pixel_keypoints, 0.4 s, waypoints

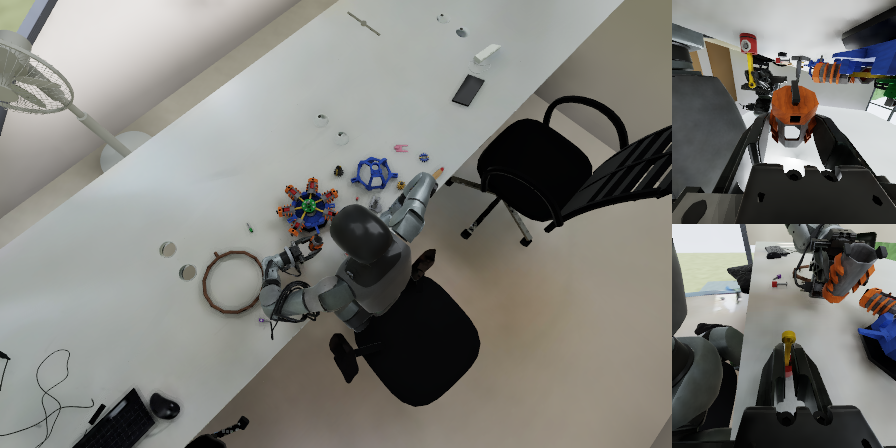R 50 92 1209, -77 62 15, -58 -78 26, 6. L -70 68 1173, 86 -42 29, -49 -82 28, 44. Camera 1235, -1 -30 -95

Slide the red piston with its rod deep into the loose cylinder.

R534484402505518387503513385 L449551499478525494481531504
